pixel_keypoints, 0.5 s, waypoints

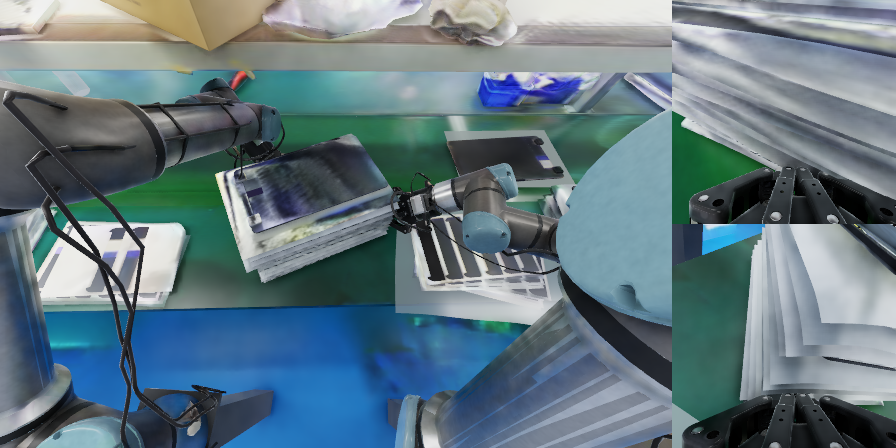R 118 -21 731, -73 21 65, -24 -97 5, 0. L -140 -109 779, 55 76 36, -67 65 -36, 0. Camera 654, 1 -50 -87

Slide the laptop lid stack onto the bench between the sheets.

R579491463540511470538501471 L425401486449455486454449486
